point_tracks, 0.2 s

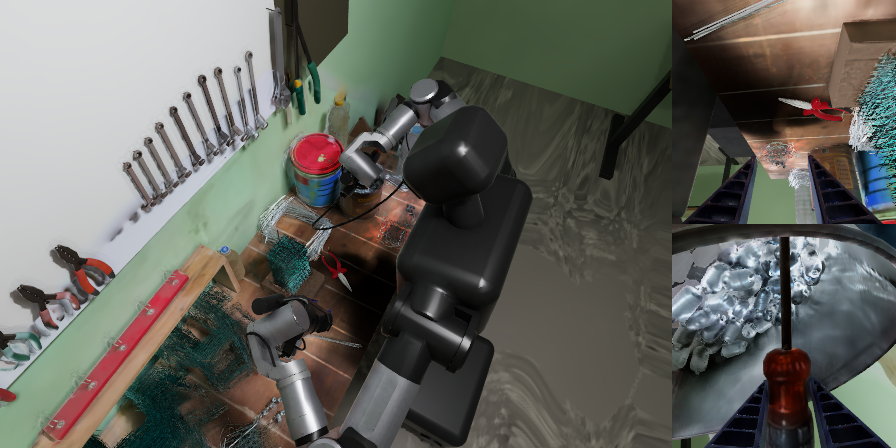R 104 -198 1343, 10 -5 99, -79 -61 5, 34. L -40 231 1042, 27 10 96, -83 -47 29, 42. Camera 1211, 0 -53 -85
0: (364.1, 165.1, 1.224)
1: (370.9, 173.3, 1.342)
2: (358.9, 164.3, 1.344)
10: (306.8, 312.6, 0.928)
11: (312.7, 301.1, 1.051)
12: (331.0, 313.1, 1.034)

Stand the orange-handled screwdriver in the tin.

0: (364.1, 165.0, 1.223)
1: (372.1, 174.2, 1.341)
2: (357.3, 162.9, 1.344)
10: (306.7, 312.6, 0.928)
11: (312.7, 301.2, 1.051)
12: (331.0, 313.1, 1.034)
